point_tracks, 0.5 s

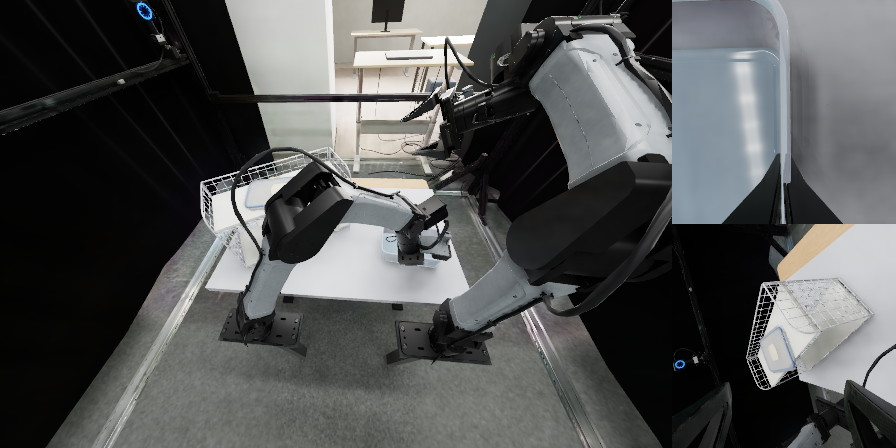R 175 -203 430, -72 4 69, 49 73 47, 78. L 241 111 591, 40 57 72, -17 81 -56, 2. Camera 570, -3 -63 -77
0: (478.0, 111.3, 0.346)
1: (405.9, 113.6, 0.407)
2: (418.9, 154.5, 0.453)
10: (408.2, 239.8, 0.505)
11: (413.0, 262.6, 0.585)
12: (412.6, 256.1, 0.597)

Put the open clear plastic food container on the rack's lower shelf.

0: (478.1, 111.9, 0.347)
1: (406.1, 113.6, 0.407)
2: (418.9, 155.1, 0.453)
10: (404.2, 236.5, 0.485)
11: (409.5, 259.2, 0.568)
12: (408.9, 253.2, 0.579)
